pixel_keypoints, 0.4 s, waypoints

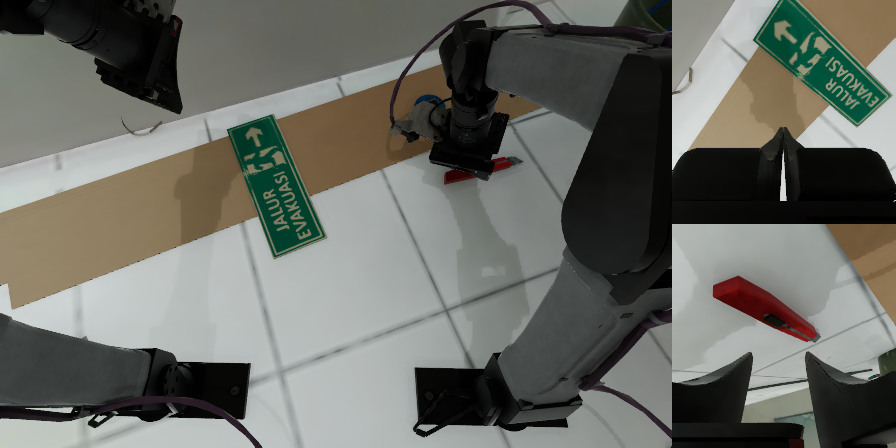R 270 -112 576, 30 28 91, 36 -92 16, 53. L -222 -169 440, 23 -4 97, 88 43 -19, 0. Camera 553, -1 -36 -93

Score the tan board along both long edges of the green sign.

R642350476625416503665374445 L347290828406330741400318739
